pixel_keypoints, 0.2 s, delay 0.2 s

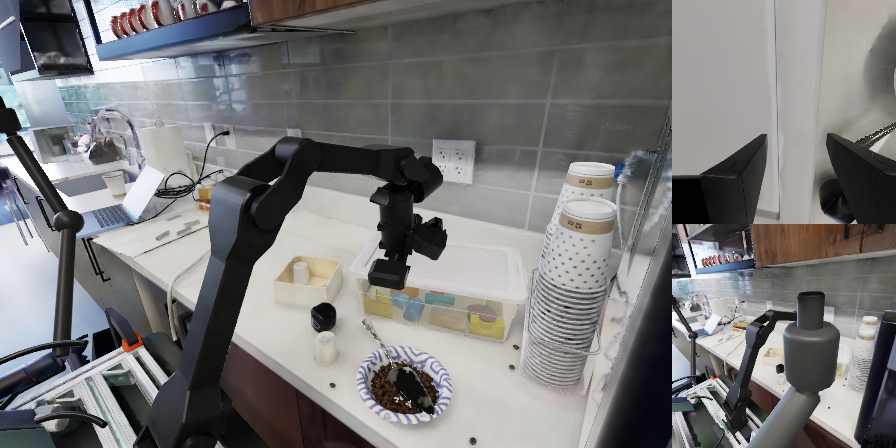R 122 100 672, 14 80 59, -36 59 -72, 42. Camera 493, -6 -92 -40

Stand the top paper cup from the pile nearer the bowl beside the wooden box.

R560479481566541481559571486
